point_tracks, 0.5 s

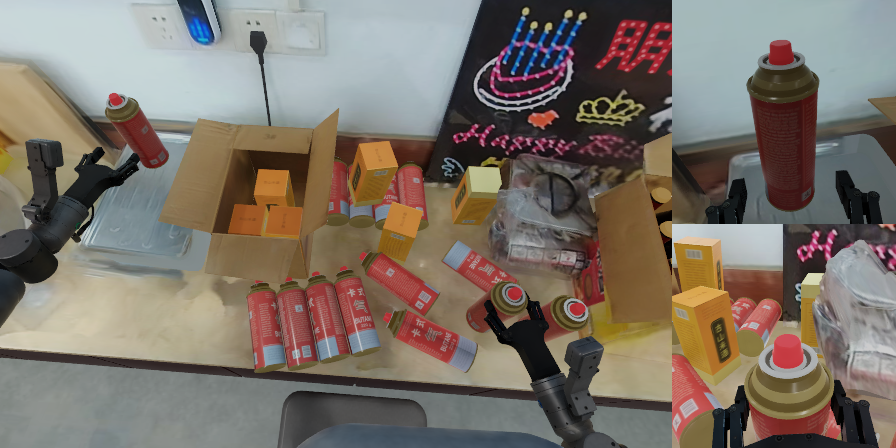R 322 148 708, -25 -81 53, 97 -22 12, 63. L -446 -139 763, 21 -76 62, 98 18 -10, 71. Camera 837, 0 -47 -88
0: (541.7, 366.7, 0.645)
1: (486.8, 307.9, 0.703)
2: (527.1, 296.9, 0.713)
10: (79.4, 198.1, 0.689)
11: (137.2, 159.4, 0.758)
12: (96.1, 152.2, 0.768)

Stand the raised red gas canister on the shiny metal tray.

0: (563.8, 356.4, 0.574)
1: (510.6, 289.7, 0.635)
2: (533.3, 283.1, 0.641)
10: (79.6, 202.5, 0.632)
11: (151.7, 168.3, 0.693)
12: (112.2, 151.9, 0.712)
